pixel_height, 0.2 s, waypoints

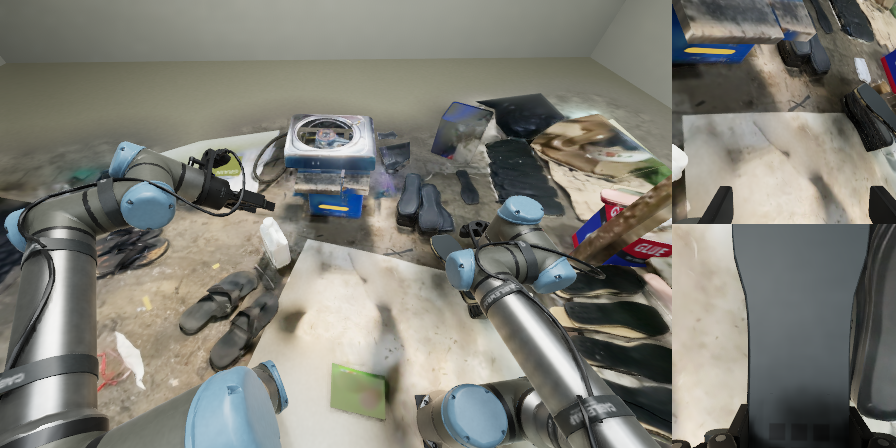R 389 738 390, 0 100 0, 99 0 13, 63. L -185 543 500, 69 68 26, 71 -56 -43, 87. Camera 928, 0 77 64, 100 0 0

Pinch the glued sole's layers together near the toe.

R468282190500500500461 L305203383489518463500
